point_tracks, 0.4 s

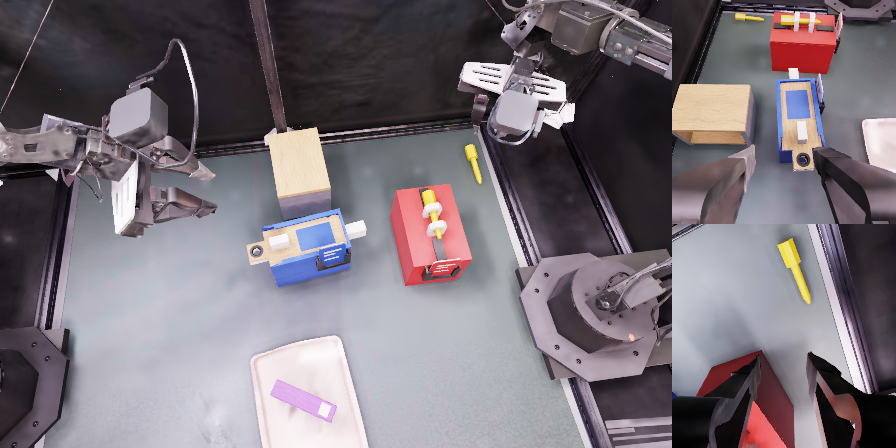R 255 -156 719, -6 55 83, 97 24 -10, 32. L -167 -43 558, 70 17 70, 21 88 -43, 40. Camera 732, 0 -44 -90
0: (517.9, 69.5, 0.619)
1: (473.2, 127.2, 0.721)
2: (504.2, 134.1, 0.716)
10: (108.3, 166.1, 0.474)
11: (208.9, 210.6, 0.545)
12: (205.0, 171.5, 0.571)

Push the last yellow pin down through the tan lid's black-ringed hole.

0: (512.8, 84.6, 0.673)
1: (475.4, 138.7, 0.774)
2: (504.2, 139.1, 0.774)
10: (108.3, 166.1, 0.474)
11: (208.9, 210.5, 0.545)
12: (205.0, 171.6, 0.571)
